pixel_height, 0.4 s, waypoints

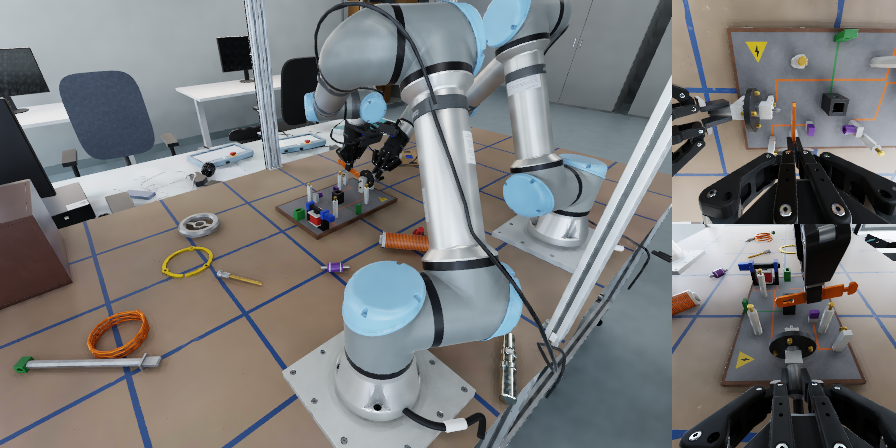R 145 514 1147, -54 71 -45, -64 0 77, 19. L 41 465 1101, -13 98 14, -76 -1 -65, 4. Camera 579, -1 54 84, 100 1 0

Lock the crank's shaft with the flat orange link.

R376174066500500500481 L349172098500500500496
